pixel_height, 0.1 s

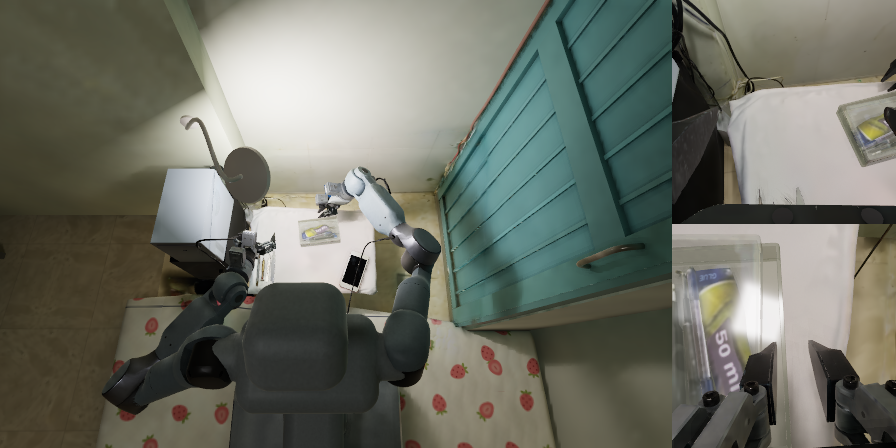R -52 1361 578, -49 87 -6, -14 -1 99, 22. L -254 1182 436, 13 56 82, 99 -2 -14, 101. Camera 1416, 1 93 37, 100 -1 0

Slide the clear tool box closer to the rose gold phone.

R320216041500500500499
